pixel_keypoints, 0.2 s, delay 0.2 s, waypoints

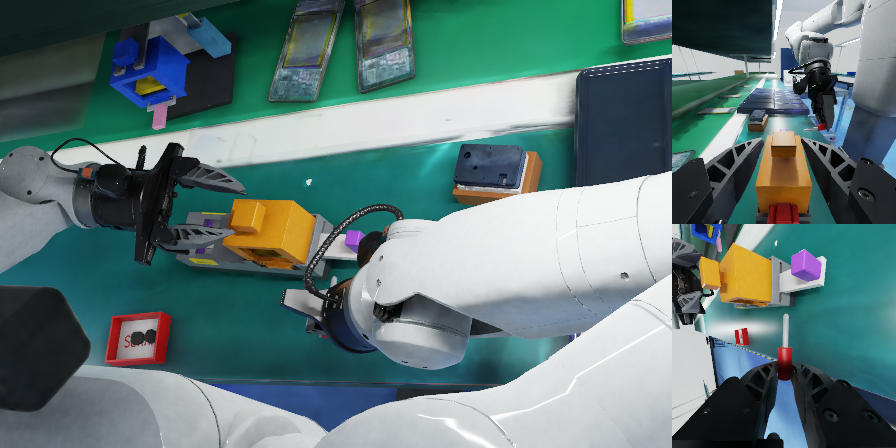R -10 114 849, -31 22 92, 93 29 25, 15. L -120 -14 903, 94 11 -31, -21 93 -30, 45. Camera 817, -45 -36 -82

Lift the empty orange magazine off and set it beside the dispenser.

R530641499483656501500663497 L322471500404531498420446500
